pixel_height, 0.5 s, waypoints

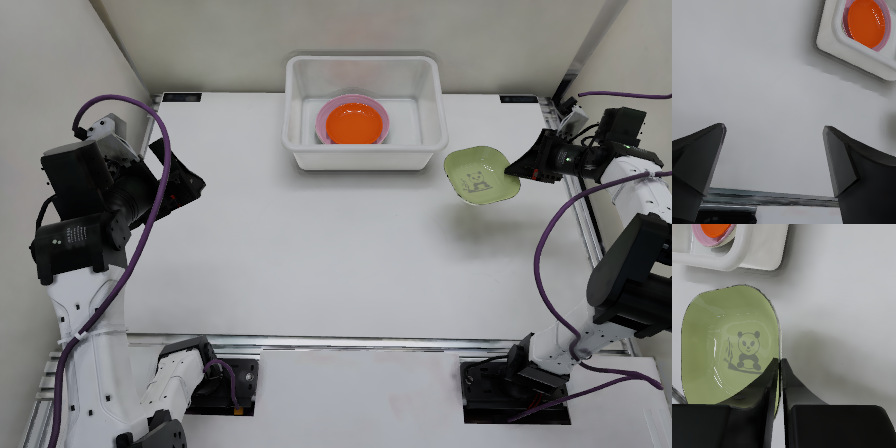R 375 712 503, -53 58 62, 82 52 22, 3. L -271 581 363, 7 59 81, 89 -41 22, 87. Camera 877, 0 89 46, 100 0 0

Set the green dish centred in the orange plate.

R481122241493510504497 L176191296
